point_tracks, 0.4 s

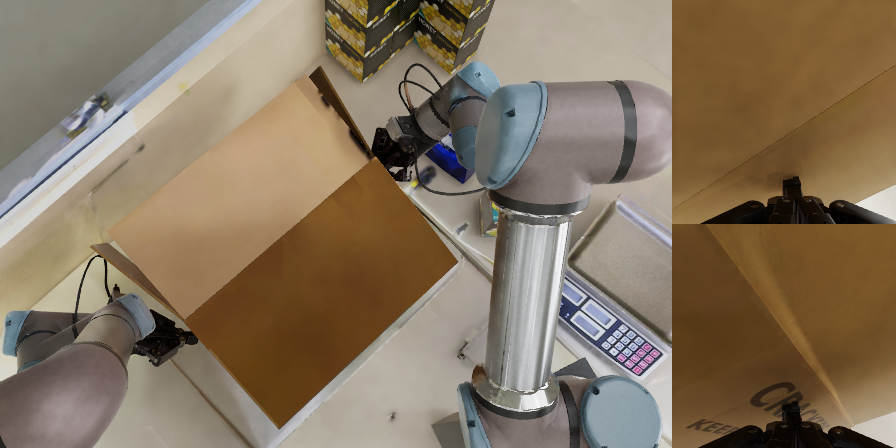R 70 -102 1368, -61 49 62, -38 -87 32, 0. L -274 217 1266, 86 12 50, 35 58 -74, 0. Camera 1574, 0 -31 -95
0: (409.9, 140.8, 1.293)
1: (372.2, 178.4, 1.364)
2: (368.4, 170.1, 1.371)
10: (127.4, 336.3, 1.207)
11: (192.7, 342.3, 1.259)
12: (190.7, 334.8, 1.274)

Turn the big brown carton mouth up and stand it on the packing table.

0: (421.2, 128.4, 1.284)
1: (383.1, 168.0, 1.354)
2: (378.9, 159.7, 1.361)
10: (143.0, 327.1, 1.192)
11: (208.6, 331.9, 1.245)
12: (206.2, 324.6, 1.259)
